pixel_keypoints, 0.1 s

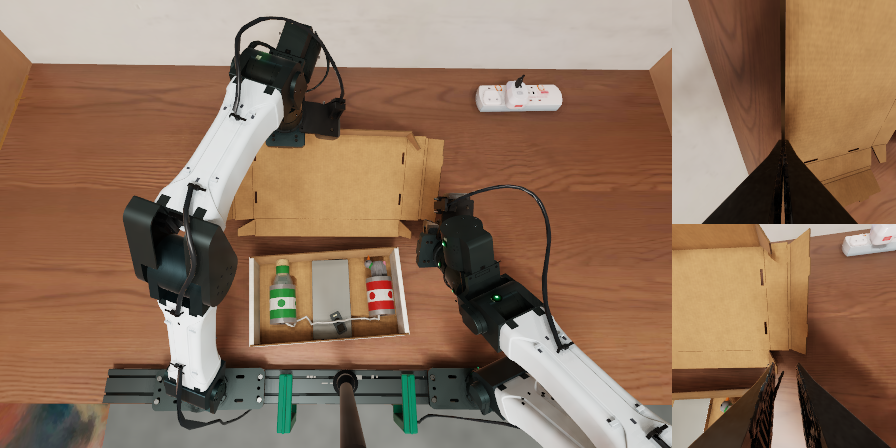R 184 3 713, -10 -48 87, 99 -3 10, 22. L -94 -183 714, -9 -1 100, -1 100 0, 3. Camera 790, 1 -32 -95

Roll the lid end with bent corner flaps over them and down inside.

R623564507590502497614500494 L448328439456358450456344448
